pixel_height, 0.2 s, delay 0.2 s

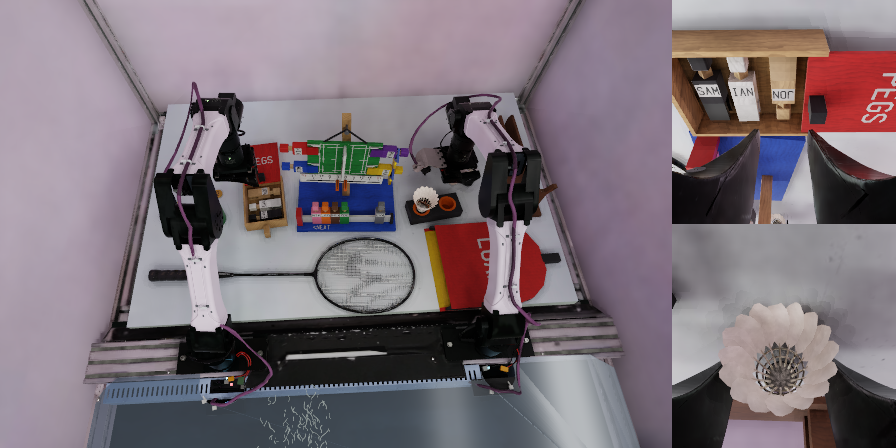R 344 959 664, 3 100 0, -15 0 99, 62. L -234 887 609, -4 100 0, -13 0 99, 34. Camera 978, -1 88 47, 100 2 0

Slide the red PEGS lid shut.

L256169093501499497500
